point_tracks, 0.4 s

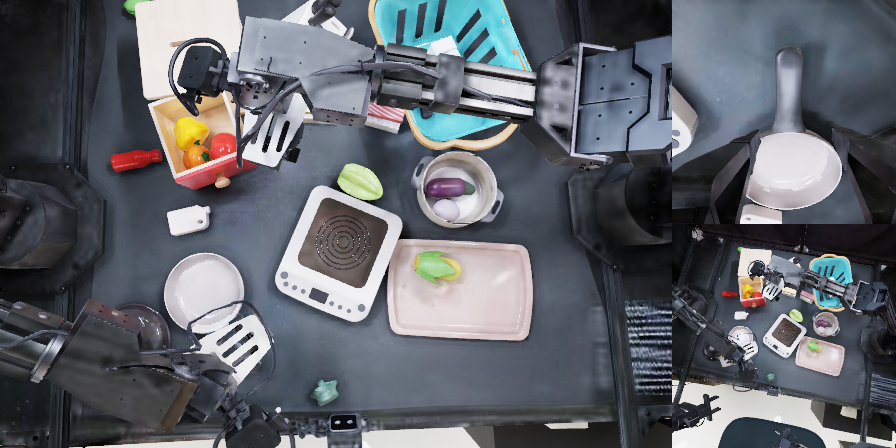R -53 -132 587, 4 3 100, -30 95 -2, 60. L -147 172 599, 0 12 99, -79 61 -7, 50. Camera 699, 0 -13 -99
0: (281.8, 97.1, 0.467)
1: (305.3, 98.1, 0.588)
2: (287.2, 154.1, 0.586)
10: (201.5, 367.1, 0.480)
11: (208.2, 364.8, 0.597)
12: (249.1, 332.9, 0.601)

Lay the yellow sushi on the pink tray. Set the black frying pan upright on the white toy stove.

0: (281.8, 97.0, 0.467)
1: (305.2, 98.0, 0.588)
2: (287.2, 153.9, 0.586)
10: (203.7, 364.8, 0.480)
11: (209.7, 363.4, 0.597)
12: (250.9, 331.1, 0.602)
